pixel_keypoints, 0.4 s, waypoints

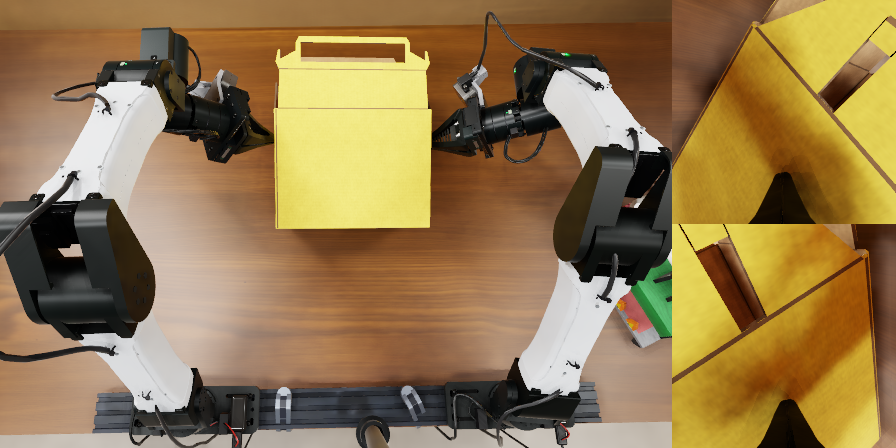R 159 -137 744, -87 19 45, 49 25 84, 0. L -110 -141 718, 70 7 71, 63 -52 -57, 0. Camera 791, 0 -31 -95

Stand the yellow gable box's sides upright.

R677341429595373423597374427 L372371451449388443442394448
